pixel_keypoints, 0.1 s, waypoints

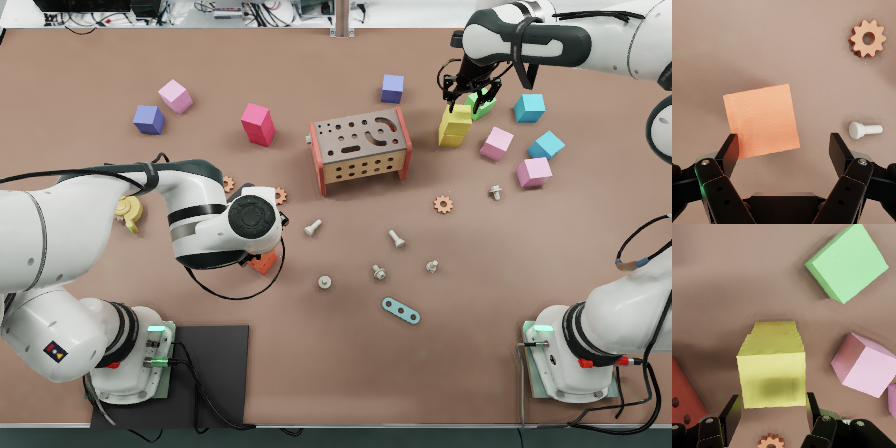R 339 -306 1068, 1 55 83, 100 7 -5, 60. L -171 46 950, -12 16 98, 69 -69 20, 80. Camera 1040, 0 -35 -94

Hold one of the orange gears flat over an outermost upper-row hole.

R642281442613341447642346444 L440523485463513484430547494
